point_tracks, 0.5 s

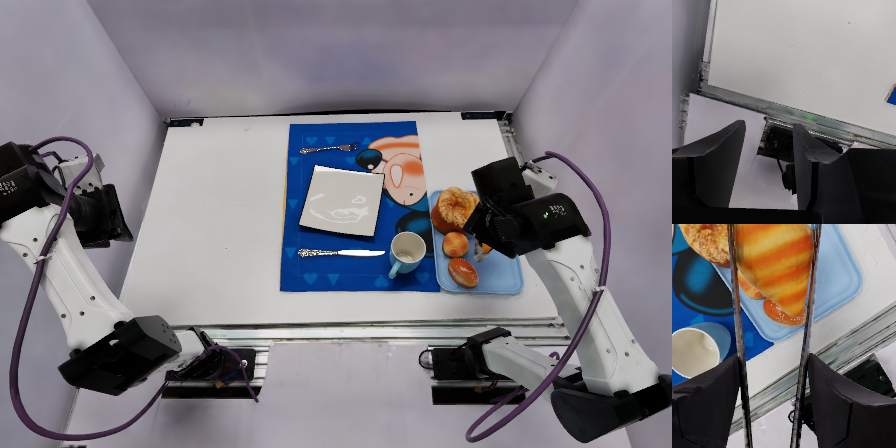R 306 23 720, 33 -3 94, 81 52 -27, 51. L -424 25 692, -9 8 99, 96 -25 10, 39. Camera 898, -2 -48 -88
0: (493.1, 239.8, 0.607)
1: (472.0, 226.3, 0.729)
2: (505.0, 245.0, 0.710)
10: (77.2, 233.6, 0.573)
11: (132.0, 233.3, 0.695)
12: (100.7, 240.9, 0.689)

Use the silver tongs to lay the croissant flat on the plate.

0: (443.1, 212.9, 0.617)
1: (419.4, 207.8, 0.739)
2: (449.8, 210.6, 0.731)
10: (77.2, 233.6, 0.573)
11: (132.2, 233.3, 0.695)
12: (100.4, 241.0, 0.689)
